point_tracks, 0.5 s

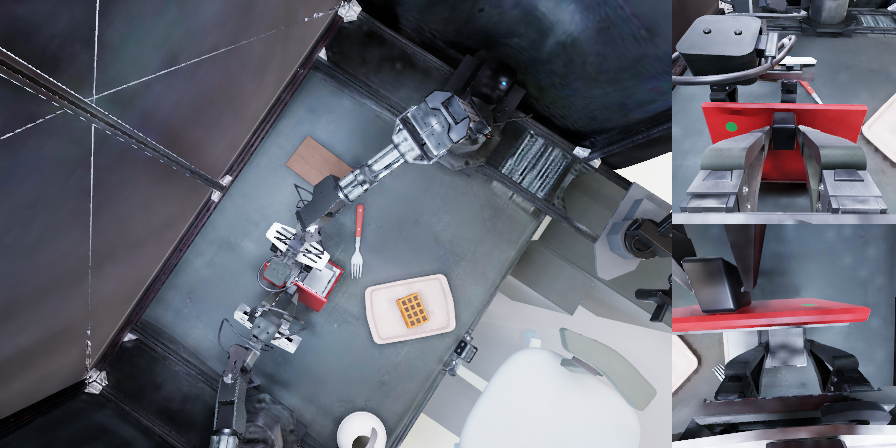R -109 96 1103, -26 48 84, -85 -53 4, 53. L -106 157 1010, 44 -71 54, 86 50 -5, 22. Camera 1182, -1 -7 -100
0: (301.0, 241.0, 1.002)
1: (304.2, 270.8, 1.101)
2: (279.1, 254.9, 1.104)
10: (260.6, 339.2, 0.945)
11: (297.1, 298.5, 1.009)
12: (281.2, 289.0, 1.011)

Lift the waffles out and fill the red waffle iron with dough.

0: (300.8, 241.3, 1.011)
1: (306.4, 271.5, 1.110)
2: (278.4, 253.6, 1.115)
10: (260.5, 339.2, 0.946)
11: (292.6, 296.4, 1.012)
12: (285.0, 291.8, 1.013)
